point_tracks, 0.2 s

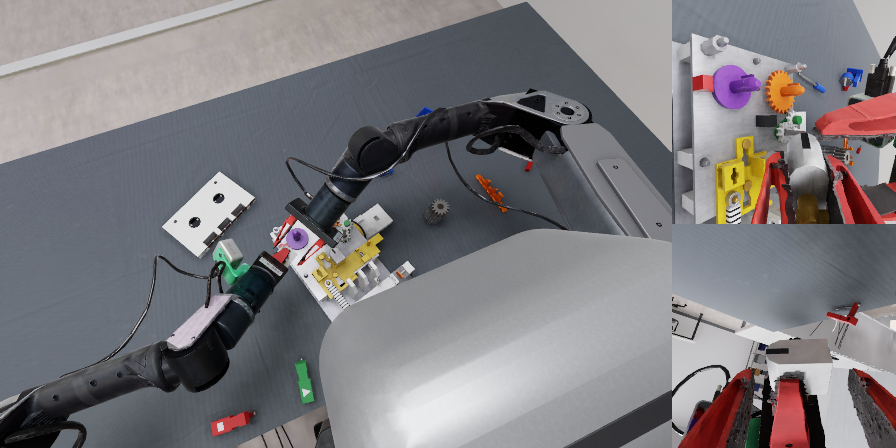R -85 52 599, -59 72 36, 77 64 0, 48. L -98 58 602, 33 -49 81, 52 -62 -59, 18. Camera 773, 0 -38 -93
0: (327.7, 203.6, 0.556)
1: (275.2, 240.4, 0.599)
2: (303.6, 263.8, 0.599)
10: (246.7, 299.5, 0.505)
11: (287.1, 249.8, 0.591)
12: (278.5, 261.4, 0.613)

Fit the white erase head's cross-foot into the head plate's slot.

0: (324.0, 207.4, 0.560)
1: (272.1, 243.4, 0.604)
2: (300.2, 266.8, 0.604)
10: (246.8, 299.4, 0.505)
11: (285.2, 252.6, 0.596)
12: (280.6, 258.7, 0.608)
